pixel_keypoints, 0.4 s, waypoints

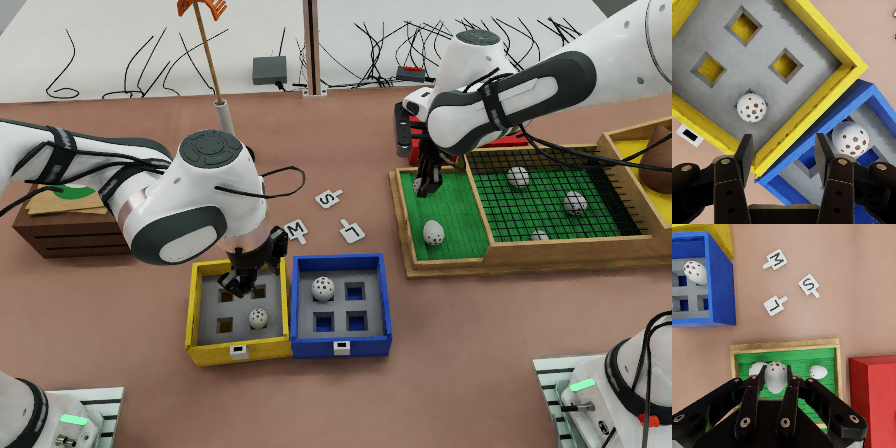R 191 -83 957, -10 61 79, 2 -79 61, 37. L -133 104 790, 4 55 83, 65 -65 40, 51. Camera 869, 0 -60 -80

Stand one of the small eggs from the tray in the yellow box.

R604381495575459463565436459 L473458535504485524480521550
